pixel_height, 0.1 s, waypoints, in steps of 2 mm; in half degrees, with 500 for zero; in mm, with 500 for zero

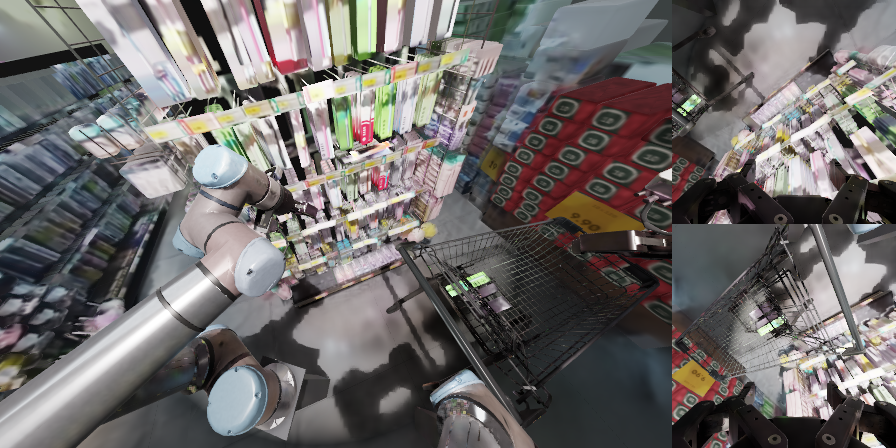R 423 336 171, 10 87 48, -98 0 21, 87. L -166 424 409, 19 88 44, -93 2 36, 88. Camera 1564, -10 77 63, 99 13 0

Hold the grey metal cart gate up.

L332221527501511499500
